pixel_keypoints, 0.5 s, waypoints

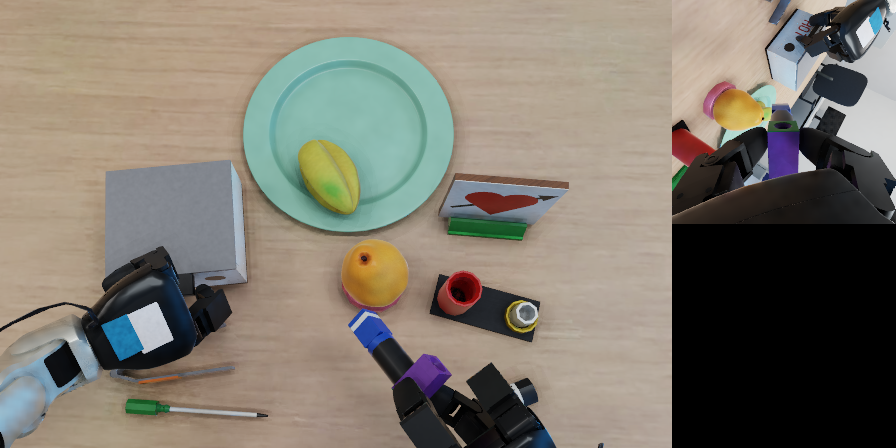R 68 137 558, -57 -62 55, -54 -22 -81, 23, tips -7 65 133, -8 96 127, -46 39 61. L -164 74 672, -3 -24 97, 100 -10 0, 41, tips 4 61 125, 5 110 132, 44 45 57. Camera 728, -2 -27 -96

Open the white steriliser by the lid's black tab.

R681890500586741485575741515t500500500i500500500 L296685422357581429300590430
